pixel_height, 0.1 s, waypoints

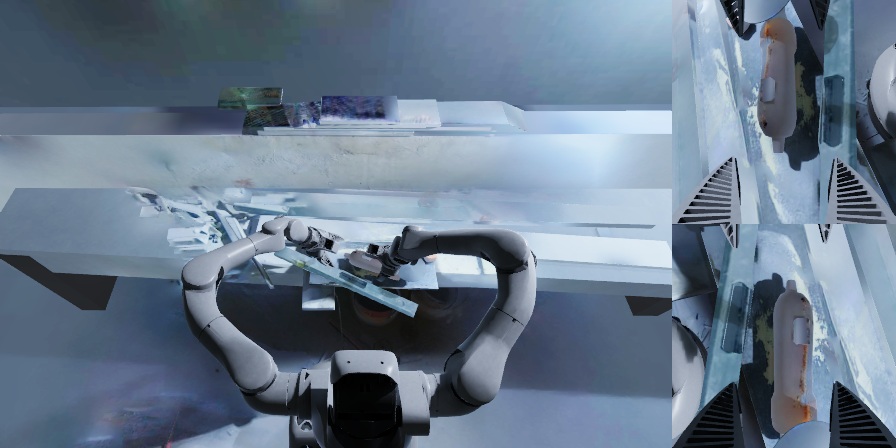R 153 1299 666, -9 94 33, 34 -28 90, 101. L -25 1304 727, 44 87 21, -34 38 -86, 101. Camera 1451, -2 83 55, 100 2 0

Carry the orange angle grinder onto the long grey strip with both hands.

R384264151503498503502 L342254144501499497501
